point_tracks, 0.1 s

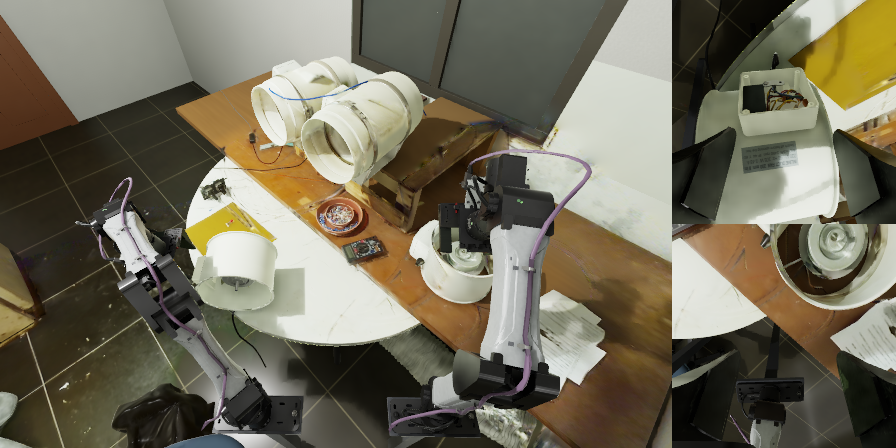R 282 55 685, 5 17 98, 100 1 -5, 87. L -421 108 879, 12 49 86, -6 -86 50, 87. Camera 889, -2 -64 -77
0: (487.7, 242.6, 0.567)
1: (439.6, 248.4, 0.688)
2: (489.2, 249.2, 0.682)
10: (161.4, 243.6, 0.775)
11: (190.2, 245.3, 0.906)
12: (183.5, 280.4, 0.852)

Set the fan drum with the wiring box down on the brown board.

10: (160.7, 244.1, 0.775)
11: (190.4, 245.8, 0.905)
12: (184.2, 280.8, 0.851)
